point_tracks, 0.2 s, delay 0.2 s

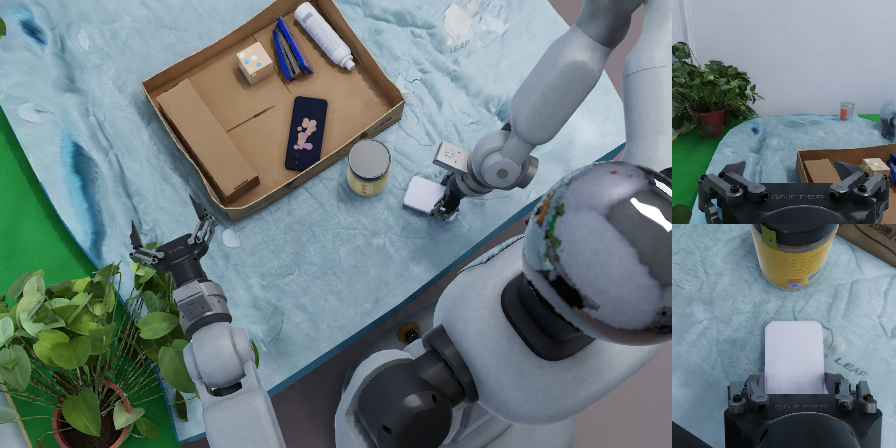R 206 -50 1502, -23 19 95, 37 -89 26, 67. L -294 -29 1226, -42 -77 49, 90 -42 11, 102. Camera 1443, 0 -28 -96
0: (459.1, 186.2, 1.388)
1: (429.0, 218.7, 1.491)
2: (443.1, 181.3, 1.514)
10: (183.4, 263.3, 1.168)
11: (194.1, 191.4, 1.233)
12: (126.9, 222.0, 1.220)

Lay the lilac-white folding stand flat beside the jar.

0: (459.6, 186.0, 1.387)
1: (432.4, 209.5, 1.496)
2: (439.8, 189.9, 1.508)
10: (183.5, 263.2, 1.168)
11: (194.2, 191.4, 1.233)
12: (127.0, 221.9, 1.220)
